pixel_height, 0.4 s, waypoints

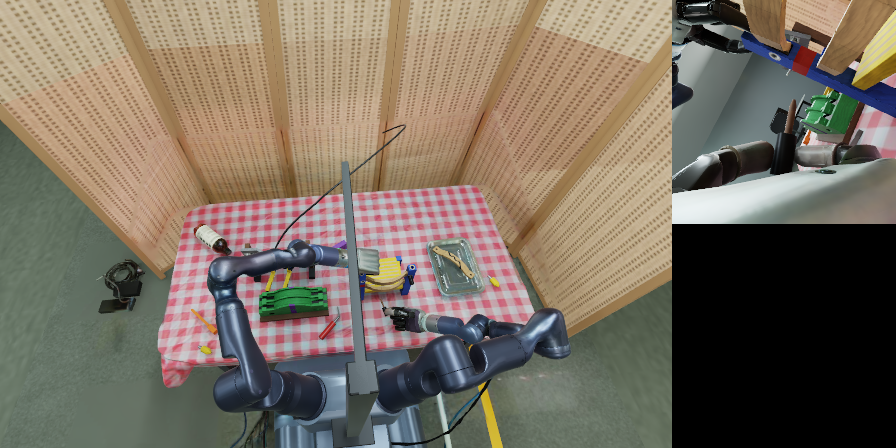R 141 1165 430, -93 -18 33, -2 90 43, 14, tips -9 94 113, -27 109 145, -30 76 98, -43 78 82, -58 81 72. L 61 1076 528, -13 99 -1, 98 13 13, 26, tips -3 91 117, 15 113 147, 17 78 90, 32 83 76, 51 85 69. Camera 1282, -2 83 56, 100 2 0

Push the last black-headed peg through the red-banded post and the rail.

R375308137483510526486t500500500i500500500l500500500 L362275204500501500474t500500500i500500500
